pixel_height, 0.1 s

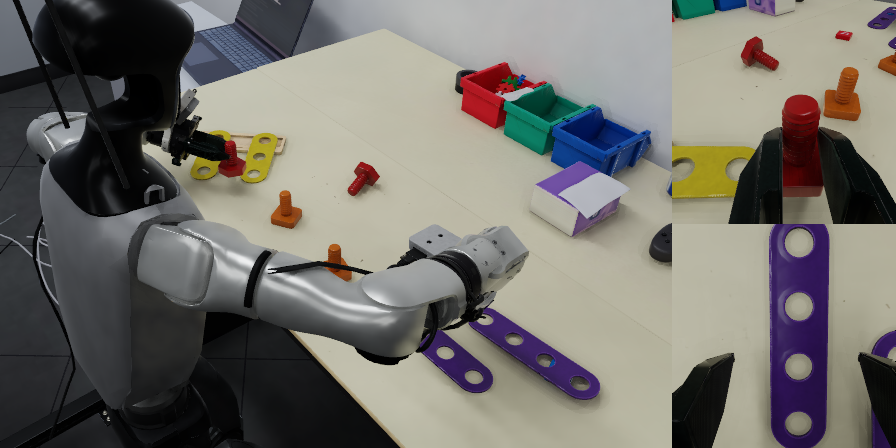R 137 643 603, -26 91 31, 79 1 62, 72. L -192 627 977, 96 23 -17, -17 -1 -98, 20. Camera 708, 0 63 78, 100 0 0

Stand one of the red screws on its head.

R440316065500500500501 L224151080500499501480
